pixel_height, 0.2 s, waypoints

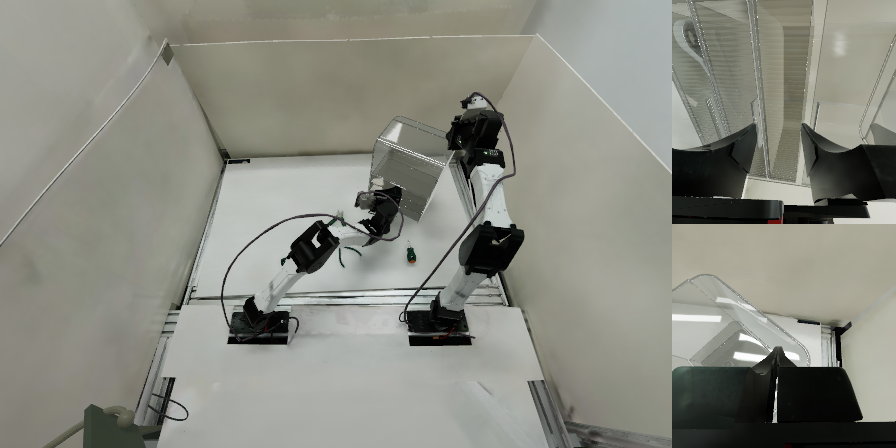R 369 604 722, -13 27 95, 99 -1 14, 0. L 216 821 644, 20 12 97, 5 -99 11, 55. Camera 954, -2 85 52, 100 2 0

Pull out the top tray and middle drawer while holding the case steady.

R448137339496501501500 L391200134500500501483
